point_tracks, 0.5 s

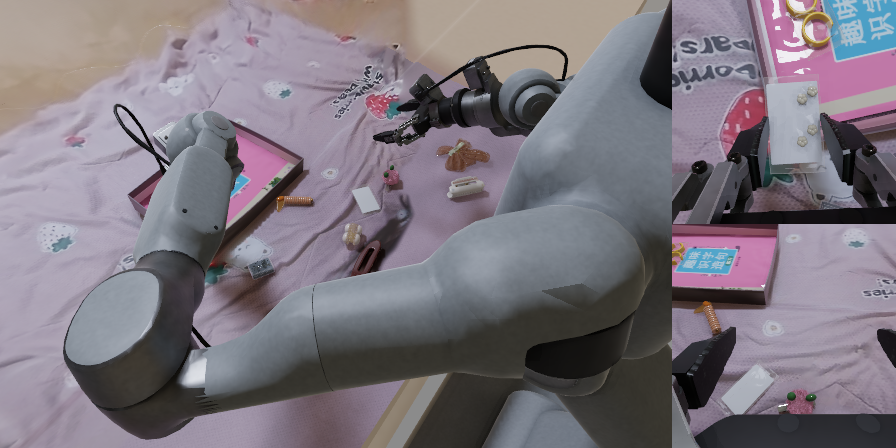R 101 -204 1039, -71 1 71, 51 -68 52, 100. L -263 0 980, -24 38 89, 70 -57 43, 38. Camera 858, 0 -61 -79
0: (435.3, 114.0, 0.954)
1: (371.5, 141.6, 1.007)
2: (398.7, 107.2, 1.070)
10: (199.4, 197.0, 0.873)
11: (211.3, 215.6, 0.993)
12: (186.6, 232.7, 0.967)

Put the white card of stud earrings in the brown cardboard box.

10: (215.4, 178.7, 0.969)
11: (231.4, 198.7, 1.087)
12: (209.4, 205.3, 1.076)
